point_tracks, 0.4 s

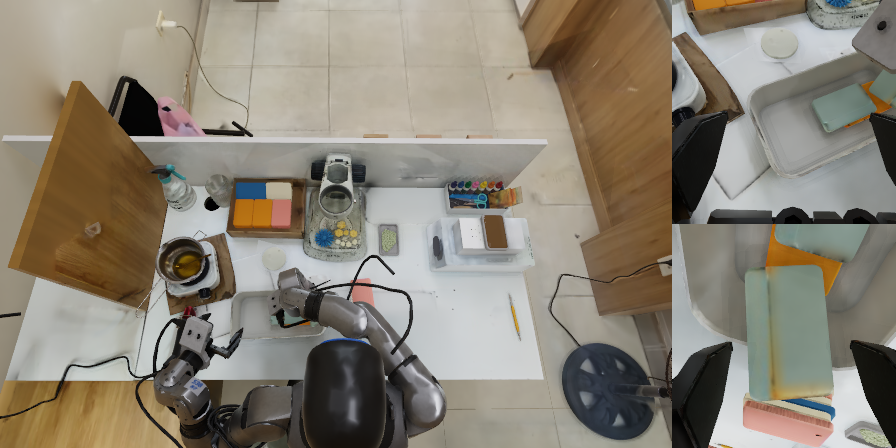R -57 209 937, 22 50 83, -26 -79 55, 67. L -253 226 825, 34 -45 83, 92 33 -20, 82. Camera 1037, 1 -37 -93
0: (299.4, 289.0, 0.837)
1: (317.7, 321.7, 0.913)
2: (309.9, 290.5, 0.961)
10: (187.6, 365.3, 0.726)
11: (243.3, 333.2, 0.814)
12: (204.5, 315.9, 0.835)

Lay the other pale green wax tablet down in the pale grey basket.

0: (303.1, 289.6, 0.856)
1: (320.4, 323.5, 0.928)
2: (312.4, 292.8, 0.979)
10: (187.5, 365.4, 0.725)
11: (243.3, 333.2, 0.814)
12: (204.3, 315.9, 0.835)
